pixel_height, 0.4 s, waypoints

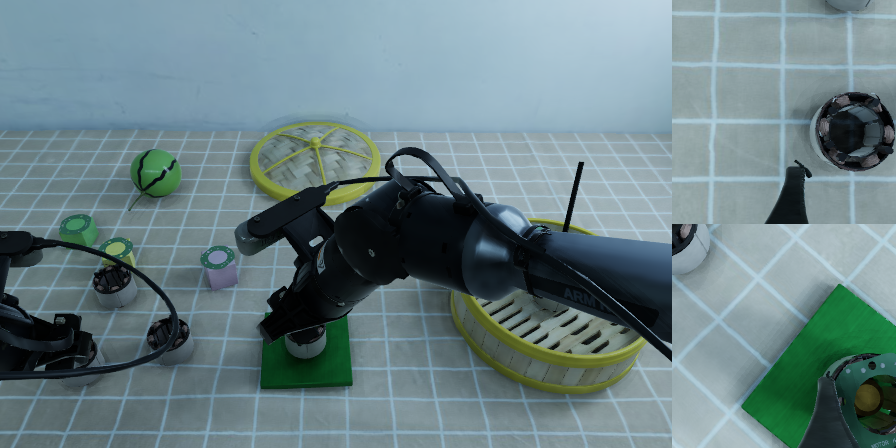R -34 438 353, -34 87 35, 72 0 69, 42. L -281 431 295, 0 88 48, 100 0 -1, 63. Camera 514, 0 67 75, 100 -1 0

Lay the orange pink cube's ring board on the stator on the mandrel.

R302314068498501499493 L045352082500501500501
